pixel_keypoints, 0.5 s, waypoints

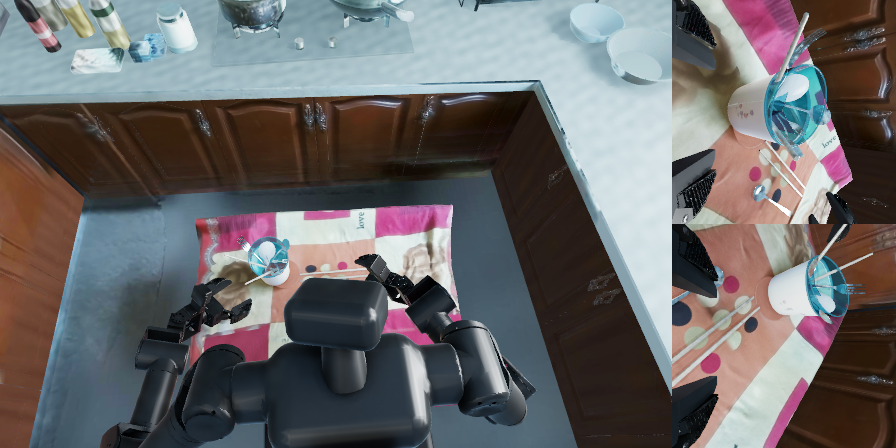R 30 154 1320, -70 -15 70, 55 -74 39, 82. L -294 207 1300, 57 -33 76, 76 57 -32, 82. Camera 1336, -2 -47 -88

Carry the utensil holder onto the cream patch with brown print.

R488553559457584533460541537 L379582562419593539410553547
